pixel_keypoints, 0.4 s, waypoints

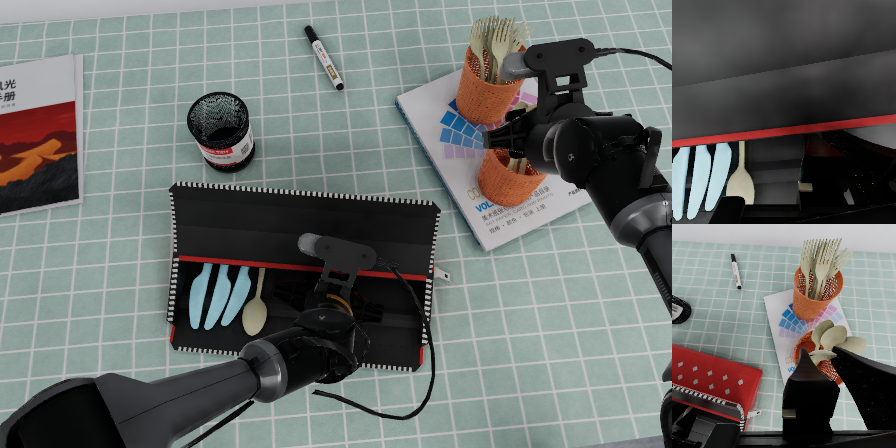R 231 -118 708, -10 -16 98, 98 -16 7, 31. L -9 84 796, 1 -19 98, 97 25 3, 18. Camera 785, -1 -38 -92

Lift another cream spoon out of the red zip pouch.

R730366511658372509707361510 L492630500503588500488583501
